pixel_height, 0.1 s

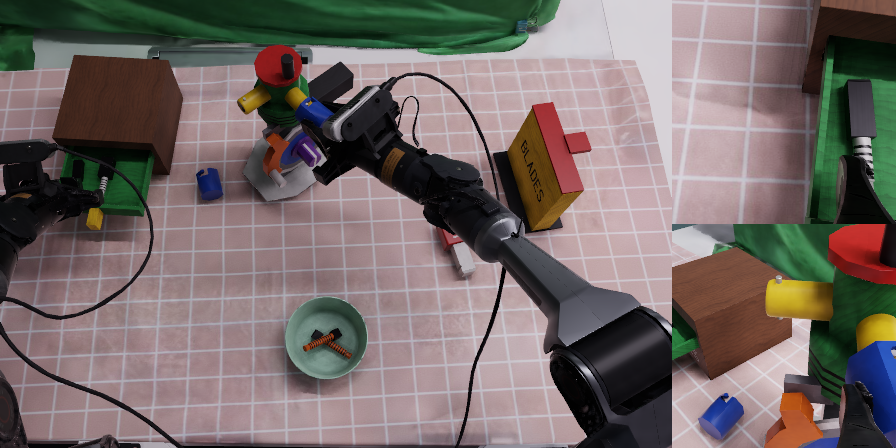R -14 701 431, -70 33 64, 67 0 74, 35. L -386 807 380, -5 75 66, 100 0 8, 22. Camera 912, 1 93 37, 100 -1 0

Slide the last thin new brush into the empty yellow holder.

R321119212500500500465 L071182092500500500499
